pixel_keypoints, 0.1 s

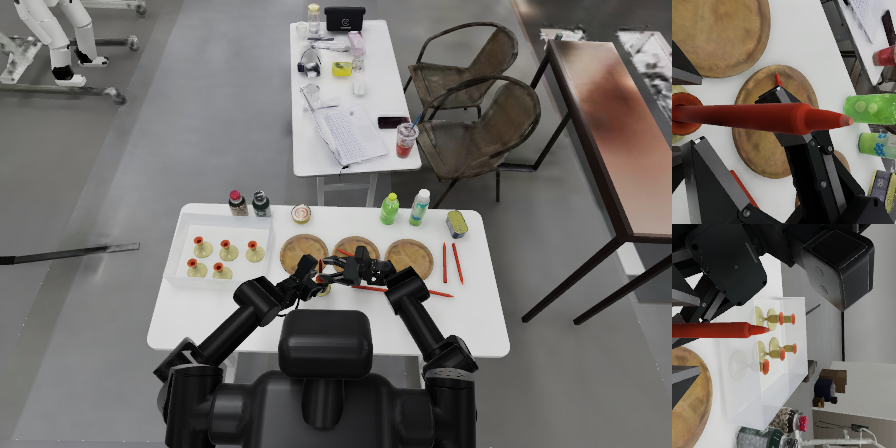R -36 146 1329, -94 -4 32, 22 -82 53, 46. L -55 187 1376, 51 -12 85, 74 57 -36, 48. Camera 1338, 2 -55 -84

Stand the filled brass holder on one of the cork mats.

R521580513485588516491559519 L454608483484603483468582486
